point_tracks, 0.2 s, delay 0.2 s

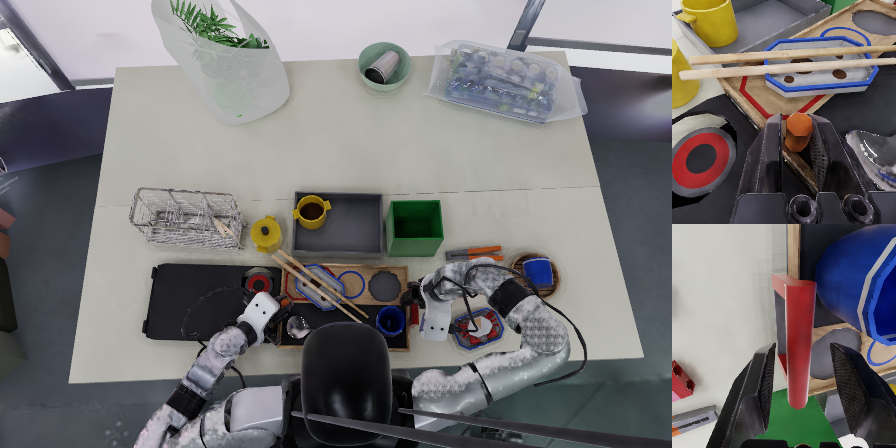R 157 157 1046, -34 33 88, -94 -16 -30, 37. L -102 162 1056, 59 -40 70, 73 64 -25, 16. Camera 1103, 0 -37 -93
0: (443.9, 288.3, 0.940)
1: (425.4, 302.7, 1.054)
2: (400.5, 299.6, 1.037)
10: (244.6, 335.4, 0.972)
11: (292.6, 308.9, 1.051)
12: (280.1, 296.9, 1.060)

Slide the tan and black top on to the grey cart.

0: (444.1, 288.8, 0.939)
1: (425.8, 303.6, 1.053)
2: (399.5, 300.5, 1.035)
10: (244.4, 335.4, 0.972)
11: (291.4, 308.0, 1.052)
12: (280.9, 297.9, 1.060)
